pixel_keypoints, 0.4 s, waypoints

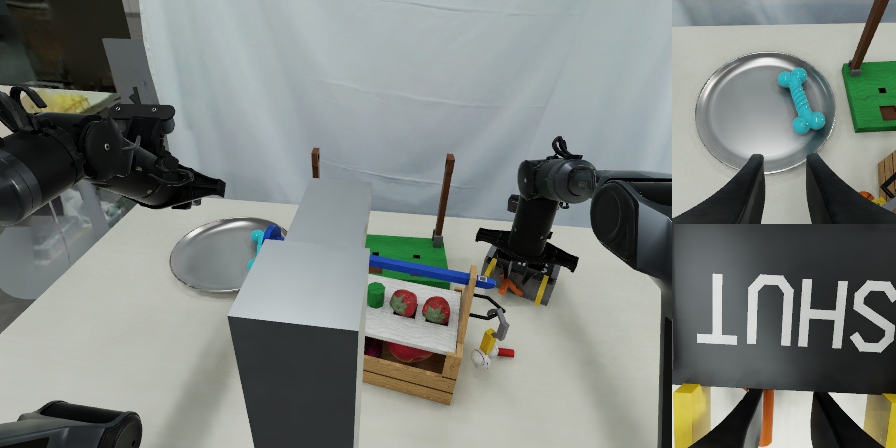R 334 94 772, 9 74 67, 84 30 -44, 24. L -214 -41 598, 11 14 98, 99 8 -12, 21. Camera 566, 0 -83 -56

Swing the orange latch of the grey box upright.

R690511449664565471692583463 L303424500366459500337455501
